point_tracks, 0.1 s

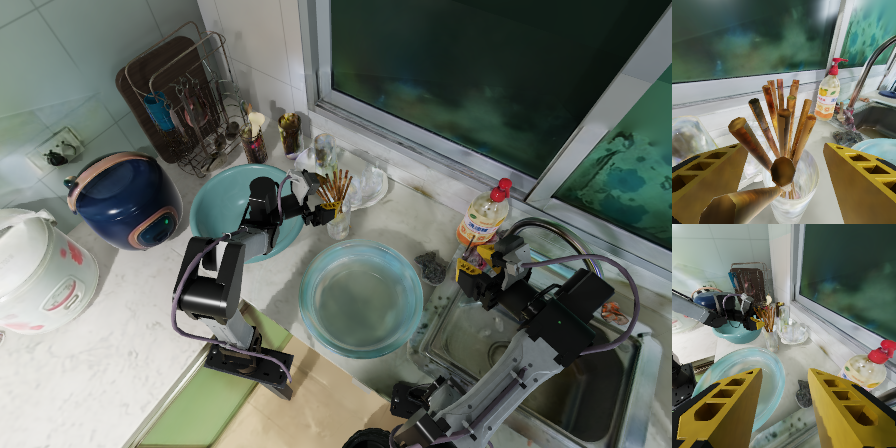R 255 63 697, -50 -58 64, 85 -45 26, 45. L -16 -79 951, 90 -33 29, 43 77 -47, 75. Camera 981, -1 -51 -86
0: (525.8, 303.8, 0.620)
1: (459.1, 266.3, 0.688)
2: (485.4, 249.7, 0.705)
10: (285.7, 207.8, 0.916)
11: (337.9, 206.9, 0.928)
12: (322.2, 179.6, 0.973)

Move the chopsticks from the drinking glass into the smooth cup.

0: (525.8, 303.8, 0.620)
1: (459.0, 266.3, 0.688)
2: (485.4, 249.6, 0.706)
10: (285.7, 207.7, 0.916)
11: (338.1, 207.0, 0.928)
12: (322.0, 179.2, 0.973)
